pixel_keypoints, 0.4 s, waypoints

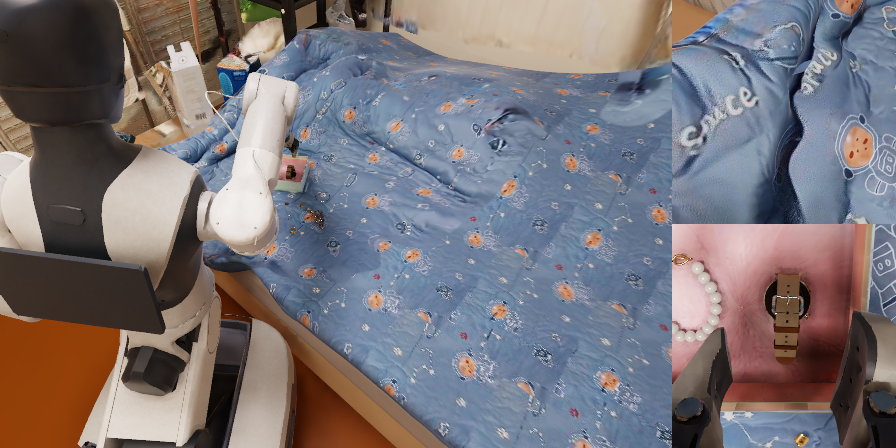R -173 -264 1406, 8 23 97, 99 11 -10, 49. L -604 -212 1280, 23 -52 82, 97 18 -16, 126. Camera 1012, 0 -66 -75

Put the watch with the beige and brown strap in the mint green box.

R442362468439377473462381473
